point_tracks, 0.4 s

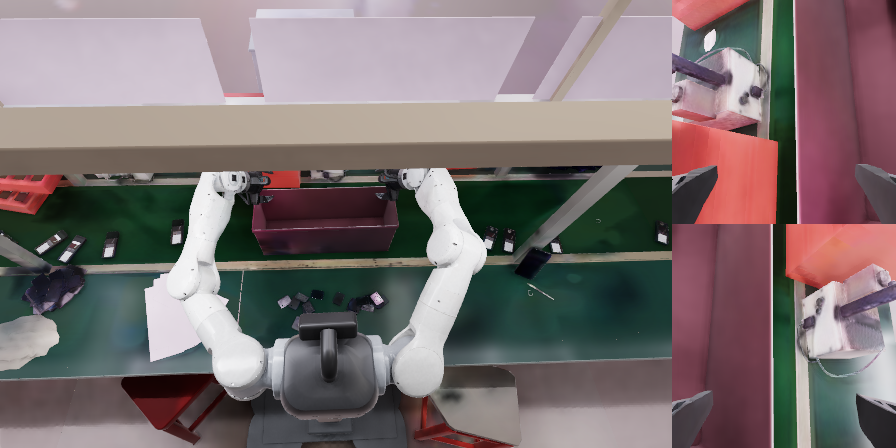R 159 -153 1299, -49 -1 87, -2 -100 -2, 79. L -239 -143 1286, 44 -2 90, 2 100 1, 79. Camera 1347, 1 -51 -86
0: (400.9, 178.8, 1.194)
1: (379.7, 195.7, 1.300)
2: (379.3, 168.6, 1.298)
10: (248.3, 181.8, 1.178)
11: (270.4, 198.3, 1.287)
12: (269.8, 171.0, 1.285)

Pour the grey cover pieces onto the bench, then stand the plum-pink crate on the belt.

0: (402.7, 177.0, 1.182)
1: (381.0, 193.9, 1.288)
2: (380.8, 166.4, 1.285)
10: (246.7, 180.2, 1.168)
11: (269.2, 196.6, 1.277)
12: (268.5, 168.9, 1.274)
